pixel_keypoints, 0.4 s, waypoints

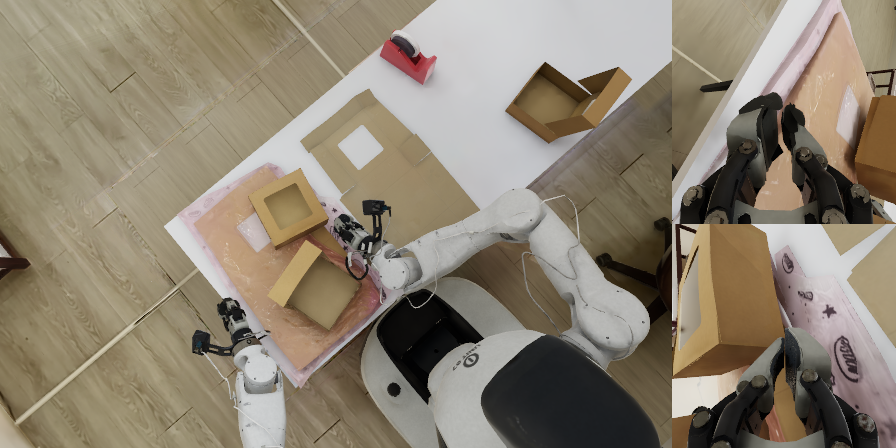R 3 -9 1361, -66 -55 51, 62 -2 78, 0. L -295 211 1341, -45 -66 60, 18 -73 -66, 0. Camera 1420, 0 -10 -100

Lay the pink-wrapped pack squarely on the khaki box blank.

R530532503 L407668504392613504392620504
